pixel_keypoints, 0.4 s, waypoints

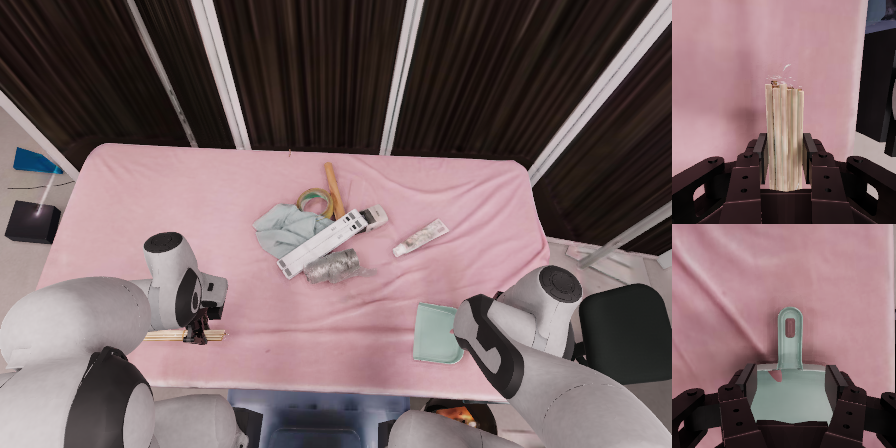R 357 248 948, -2 47 88, -19 87 -46, 51. L -324 266 992, 0 71 70, 1 70 -71, 24. Camera 1077, 2 -46 -89

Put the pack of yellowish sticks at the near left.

R672639500652639498652680502 L356642527365687534367676516
